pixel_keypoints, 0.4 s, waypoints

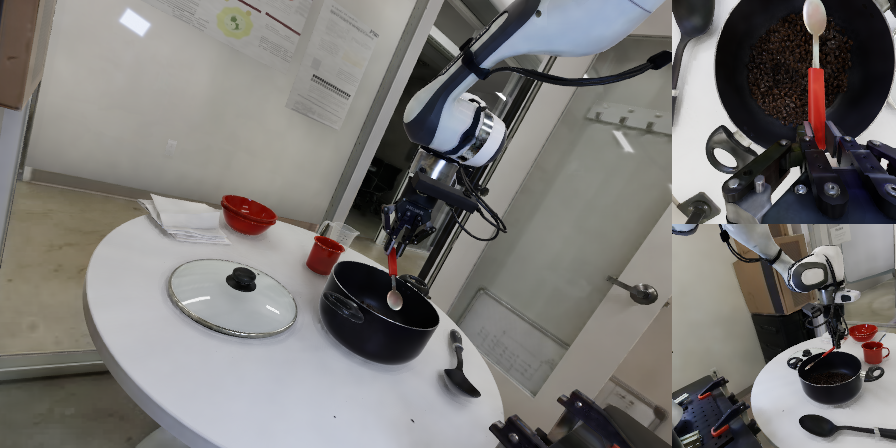R 123 59 760, -40 90 19, -91 -37 -20, 19. Camera 369, 40 -88 -24

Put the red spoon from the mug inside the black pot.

R562525534543598531535594536
